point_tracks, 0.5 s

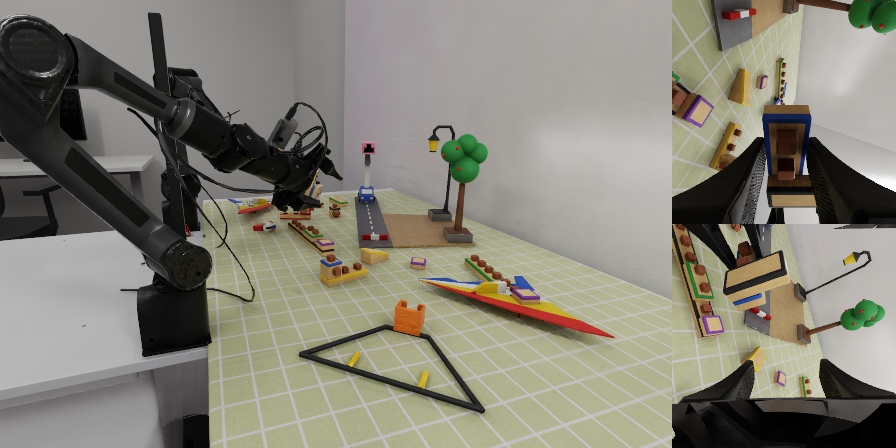R -22 -70 742, 58 21 78, 61 -75 -25, 63. L -59 -84 888, 88 40 -27, 36 -92 -17, 31. Camera 319, 1 -96 -28
0: (283.0, 169.1, 0.648)
1: (312.7, 204.6, 0.753)
2: (337.8, 172.1, 0.732)
10: (269.2, 170.5, 0.920)
11: (314.8, 178.6, 0.883)
12: (307.2, 198.6, 0.892)

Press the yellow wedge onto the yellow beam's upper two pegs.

0: (314.4, 162.7, 0.673)
1: (330.6, 210.9, 0.764)
2: (365.8, 198.6, 0.727)
10: (269.2, 170.5, 0.920)
11: (312.5, 184.8, 0.886)
12: (309.5, 192.7, 0.890)
